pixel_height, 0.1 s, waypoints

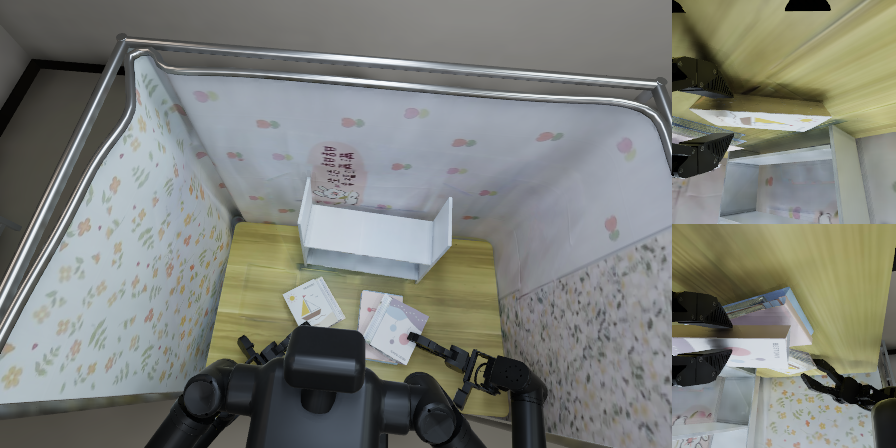R 275 1195 128, -79 41 46, -37 -91 19, 27. L -77 1237 163, 67 41 62, 30 -91 28, 46. Camera 1280, 2 91 41, 100 -2 0

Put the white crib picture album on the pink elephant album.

R407334089500482494473 L308328048500505500499
